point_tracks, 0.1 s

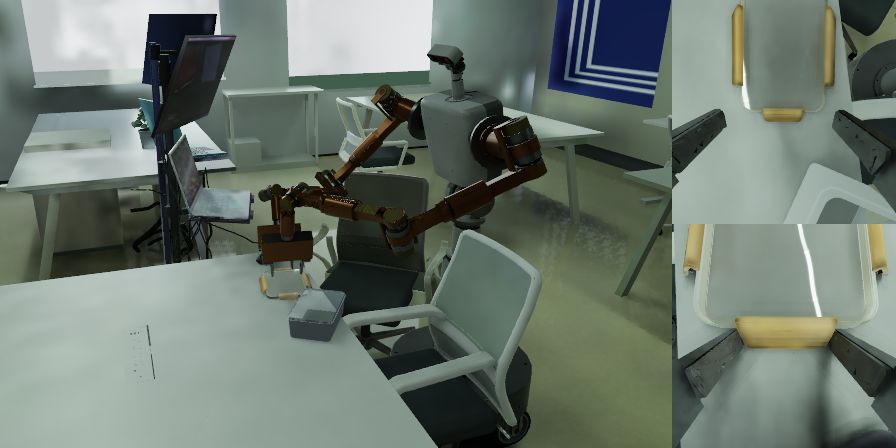R -194 153 2148, 9 98 -17, -98 6 -17, 64. L -157 151 1911, -6 74 67, 98 -7 17, 84. Camera 896, 0 -94 -34
0: (279.3, 233.6, 2.169)
1: (293.5, 265.6, 2.155)
2: (270.1, 267.4, 2.141)
10: (287.0, 244.2, 1.831)
11: (302.9, 269.8, 1.920)
12: (270.4, 272.5, 1.902)

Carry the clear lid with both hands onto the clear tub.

0: (279.3, 233.6, 2.169)
1: (292.7, 265.7, 2.155)
2: (270.9, 267.3, 2.141)
10: (287.2, 245.4, 1.833)
11: (303.0, 271.1, 1.921)
12: (270.6, 273.7, 1.904)
